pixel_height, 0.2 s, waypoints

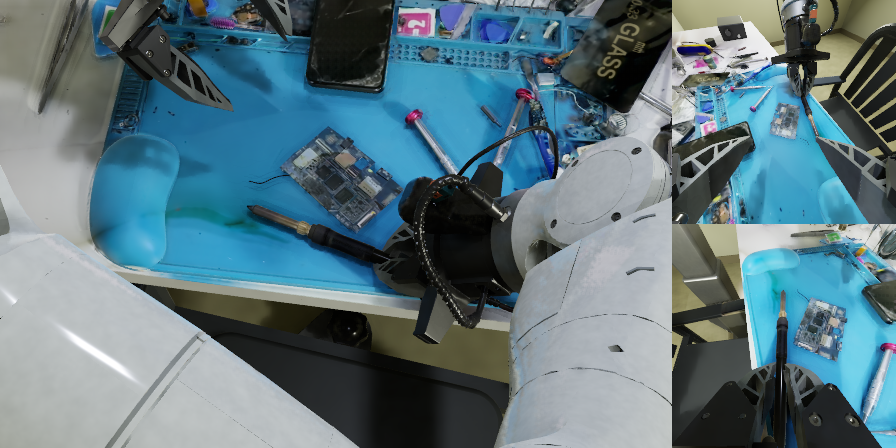R 48 700 279, -57 79 25, 39 -1 92, 12. L -70 606 415, 60 70 -39, -55 1 -84, 77. Camera 711, 0 91 41, 100 0 0

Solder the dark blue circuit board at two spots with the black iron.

R393263010500500500516 L250061105500499500501
